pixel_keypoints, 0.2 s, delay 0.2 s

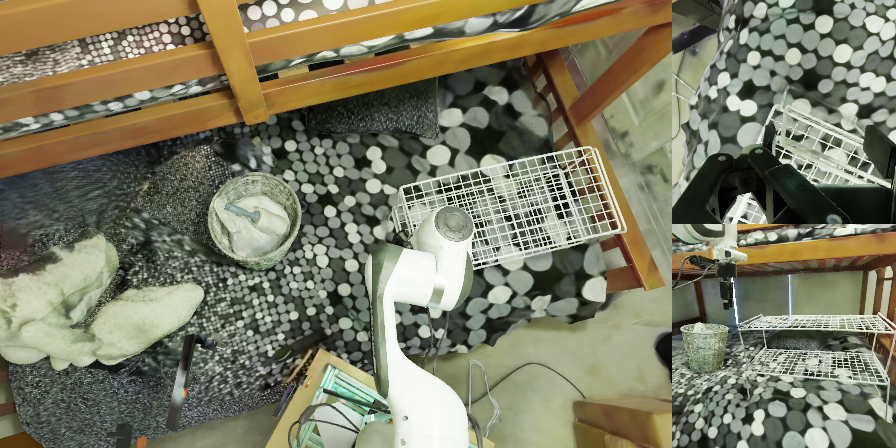R 177 101 1068, -7 30 95, -60 -78 21, 70. Camera 1506, 0 -25 -97

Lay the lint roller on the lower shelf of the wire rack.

R526492548527534544513493543
